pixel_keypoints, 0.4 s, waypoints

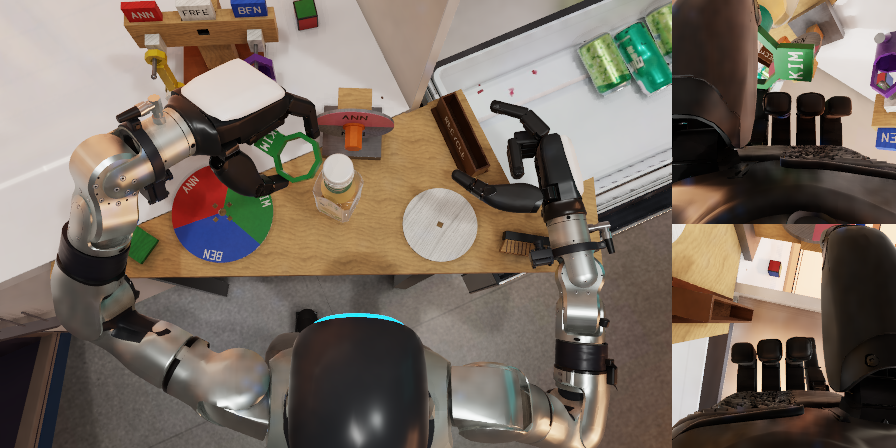R 207 -115 768, -83 -51 -23, 50 -86 11, 99, tips -67 41 191, -70 157 197, -56 85 122, -74 95 116, -93 101 109. L -50 -85 662, 62 30 73, -55 83 13, 55, tips -25 -57 199, -26 -133 205, -29 -83 134, -49 -87 131, -70 -93 128. Camera 878, 0 -18 -98

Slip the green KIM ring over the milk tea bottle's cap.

R712445500 L423320490470433492497369513t500500500
